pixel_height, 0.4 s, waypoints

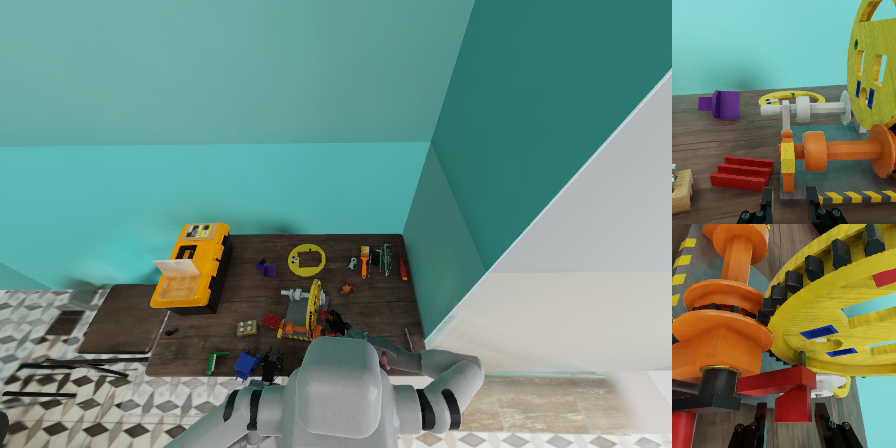R -45 1111 396, -62 43 65, 5 -81 58, 40. L -259 1114 262, 13 0 99, 99 0 -13, 27. Camera 1192, -1 77 64, 100 1 0

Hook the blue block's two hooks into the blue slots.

R330317080499500500499 L275350077500500501501
